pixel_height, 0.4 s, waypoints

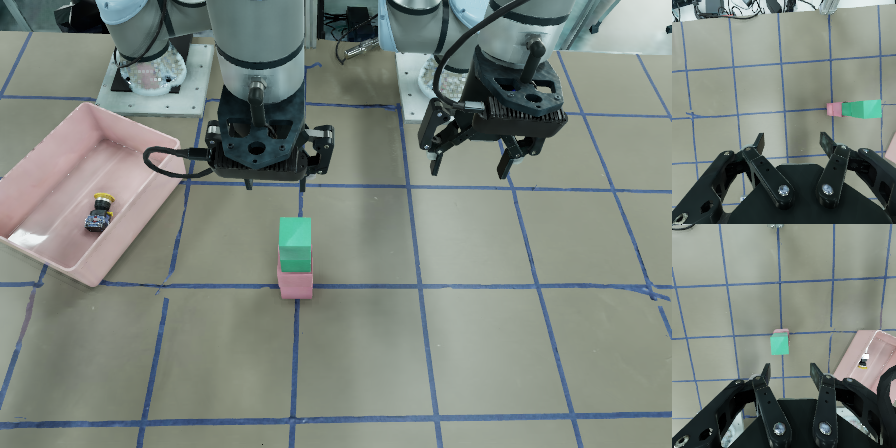R -49 461 321, 0 100 1, -100 0 0, 65. L 203 460 346, 1 98 -20, -100 1 3, 87. Camera 797, 5 87 50, 100 -6 0

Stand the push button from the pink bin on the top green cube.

R187209283500500500501 L467174337500500500501
